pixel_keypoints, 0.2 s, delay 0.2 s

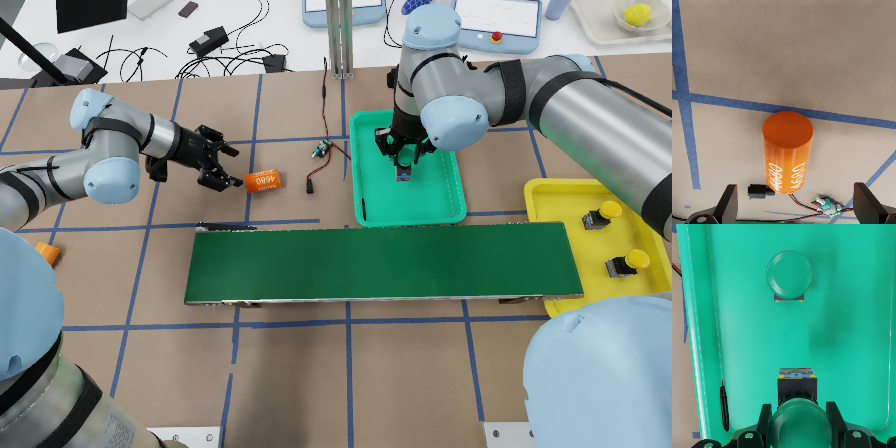R 148 -139 778, 6 42 91, 100 -4 -5, 40. L -226 -128 846, 60 21 77, -21 -89 41, 81. Camera 792, -6 -41 -91

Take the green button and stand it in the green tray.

R575352515564408512573407514 L361394512404394512409451509
